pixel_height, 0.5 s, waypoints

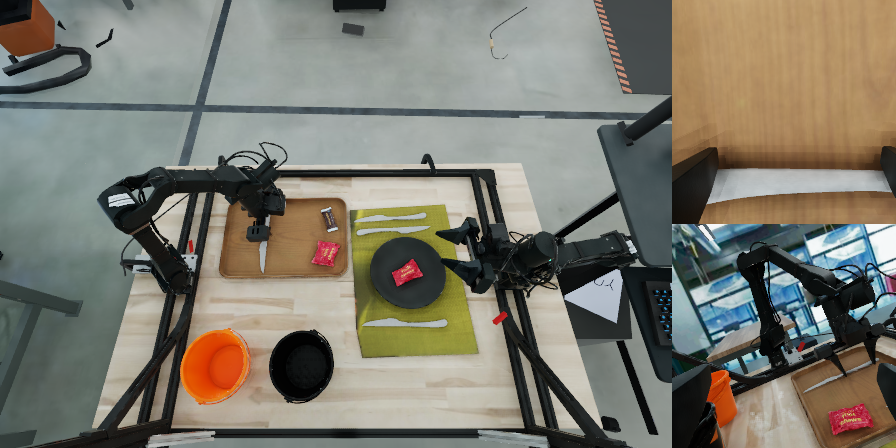R 227 683 271, -98 -14 16, 9 37 93, 80. L -224 902 448, 18 98 1, -1 1 -100, 79. Camera 919, -2 90 44, 100 2 0

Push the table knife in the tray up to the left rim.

R443247236 L260221016501500501501
